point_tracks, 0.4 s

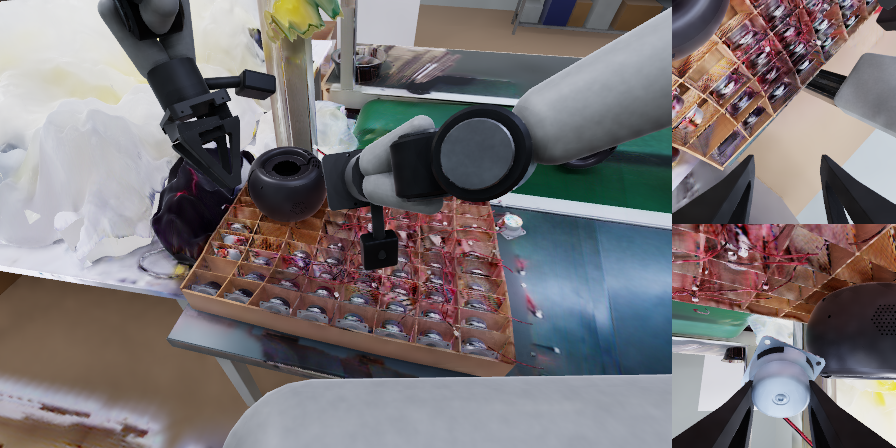R 27 -62 476, -13 -8 99, -98 16 -11, 33. L -136 -57 414, 37 88 31, 54 7 -84, 41. Base. Camera 459, -1 -70 -72
0: (375.1, 175.6, 0.357)
1: (372.6, 178.1, 0.479)
2: (336.4, 183.6, 0.473)
10: (177.2, 81.5, 0.377)
11: (234.0, 177.1, 0.389)
12: (221.2, 179.4, 0.440)
base: (0.000, 0.000, 0.000)

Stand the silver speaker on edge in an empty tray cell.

0: (308.4, 218.1, 0.331)
1: (287.4, 205.5, 0.446)
2: (259.0, 218.7, 0.429)
10: (177.2, 81.5, 0.377)
11: (234.2, 177.0, 0.388)
12: (221.0, 179.5, 0.441)
